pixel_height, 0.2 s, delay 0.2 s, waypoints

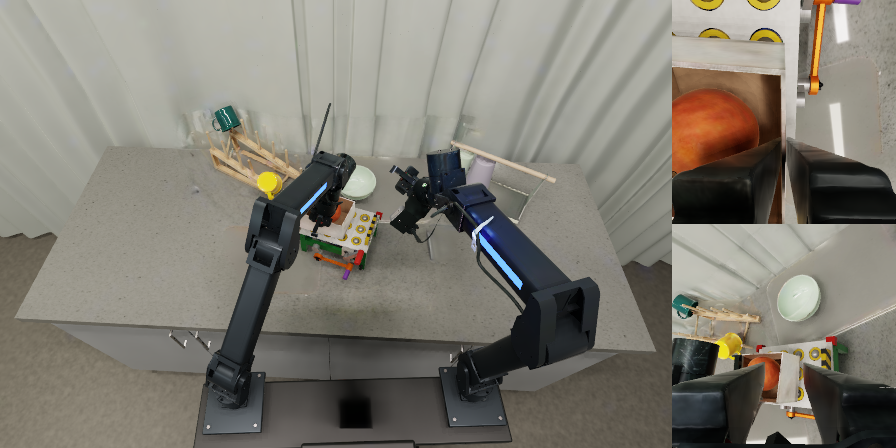R 166 694 575, -29 67 69, 78 58 -24, 30. L -41 890 601, -16 98 6, -33 0 -94, 3. Camera 1059, 0 83 56, 100 0 0

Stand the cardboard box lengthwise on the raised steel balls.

R406186366500500500501 L322225163501499498498
